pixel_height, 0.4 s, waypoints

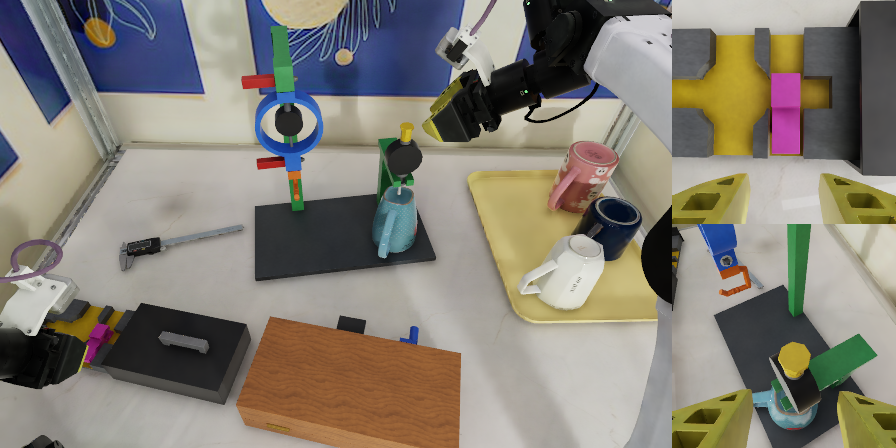R 136 330 534, -76 57 31, 38 0 93, 41. L -384 537 284, 9 88 47, 98 2 -22, 34. Camera 606, -1 71 70, 100 1 0

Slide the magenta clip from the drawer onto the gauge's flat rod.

R434120275500500500501 L084352032501500497498
